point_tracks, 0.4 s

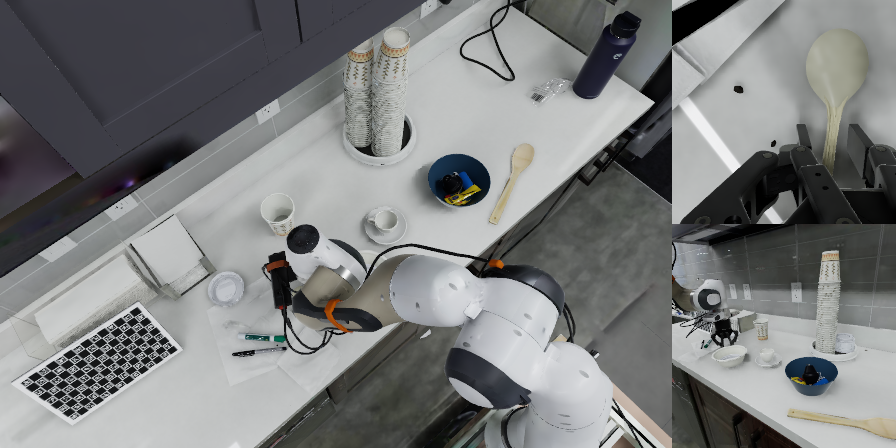R -45 177 1276, 6 44 90, -17 -88 44, 32. Camera 1241, -5 -44 -90
0: (314.3, 275.2, 1.168)
1: (320.5, 300.0, 1.264)
2: (317.4, 281.4, 1.288)

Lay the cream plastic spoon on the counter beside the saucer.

0: (312.5, 275.0, 1.179)
1: (317.8, 299.1, 1.276)
2: (314.8, 282.0, 1.297)
